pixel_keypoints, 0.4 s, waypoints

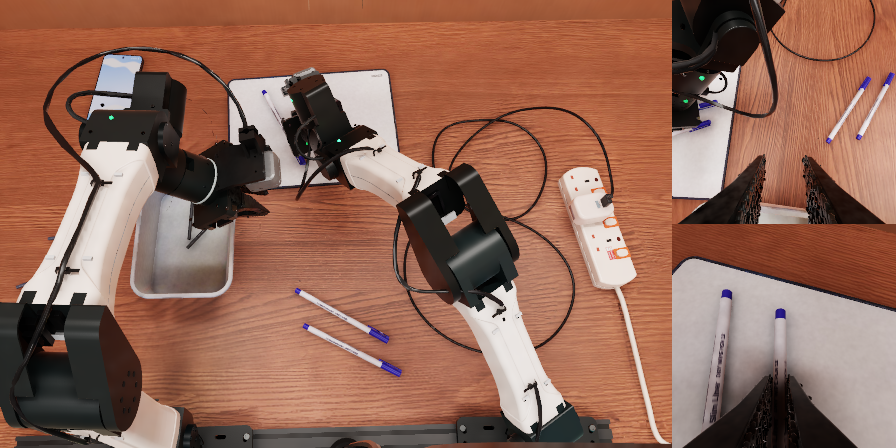R -57 -191 1022, -29 -40 87, 91 -39 13, 8. L -102 -31 790, 64 22 73, 10 92 -37, 23. Camera 905, 0 -35 -93

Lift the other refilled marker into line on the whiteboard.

R486364500460342500471334499 L353429500426490499425443501
